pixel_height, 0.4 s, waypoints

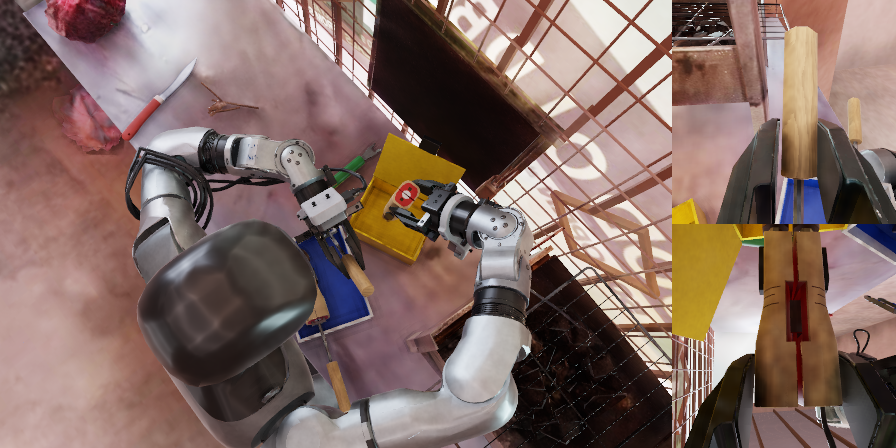R 100 687 218, -61 64 47, -61 0 -79, 42. L 23 681 112, 47 19 -86, -88 2 -48, 18. Camera 867, 0 97 25, 100 0 0

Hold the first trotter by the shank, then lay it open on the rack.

R406197181500502499458 L351287135515508510482
